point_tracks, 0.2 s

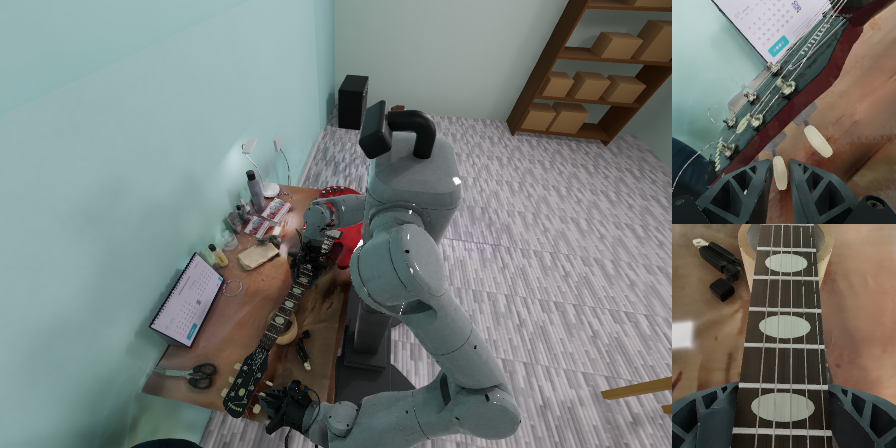R -116 208 918, -25 94 23, -92 -30 24, 50. L -200 474 708, -86 0 51, 50 -10 86, 9. Camera 902, 0 -66 -75
0: (311.1, 251.6, 0.891)
1: (312.2, 285.9, 0.910)
2: (294.8, 278.9, 0.926)
10: (297.8, 412.5, 0.647)
11: (267.3, 392.8, 0.720)
12: (259.5, 399.9, 0.695)

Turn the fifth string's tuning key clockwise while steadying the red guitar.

0: (311.1, 251.6, 0.890)
1: (307.1, 283.8, 0.914)
2: (300.0, 281.0, 0.921)
10: (298.5, 412.8, 0.647)
11: (266.3, 395.9, 0.715)
12: (261.2, 397.6, 0.699)
